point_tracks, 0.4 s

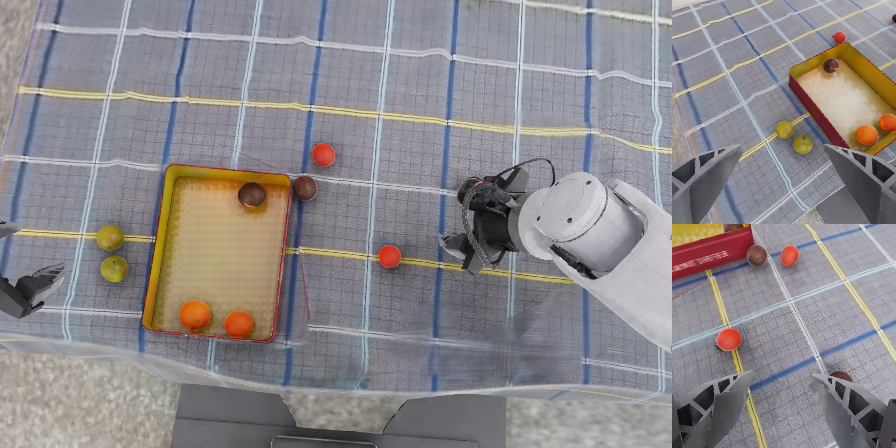R 167 -4 987, -42 -4 90, 51 -84 20, 55. L -368 31 883, 35 -24 91, 80 59 -15, 75. Camera 1035, 0 -25 -97
0: (515.4, 224.6, 0.878)
1: (445.4, 244.3, 0.979)
2: (471.3, 198.3, 0.994)
10: (-46.3, 280.4, 0.775)
11: (63.5, 272.9, 0.876)
12: (6.6, 226.9, 0.890)

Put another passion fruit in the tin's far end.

0: (582.4, 213.3, 0.889)
1: (505.8, 221.7, 0.993)
2: (541.9, 184.7, 1.006)
10: (-46.2, 280.5, 0.775)
11: (63.4, 272.9, 0.876)
12: (6.7, 227.0, 0.890)
